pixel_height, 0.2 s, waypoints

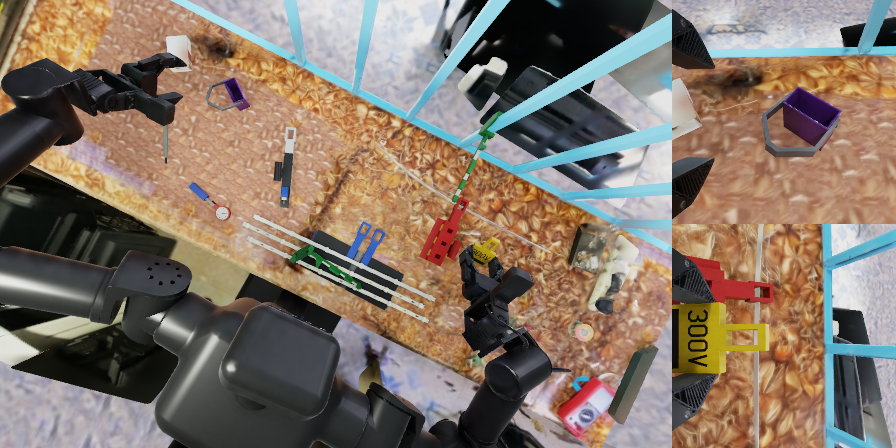R 393 880 -98, 29 77 56, 89 0 -45, 62. L -406 871 365, 32 83 46, -39 56 -74, 79. Camera 996, 0 100 -2, 100 0 0

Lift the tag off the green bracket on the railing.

R483257111499500500458 L181079121503505505501
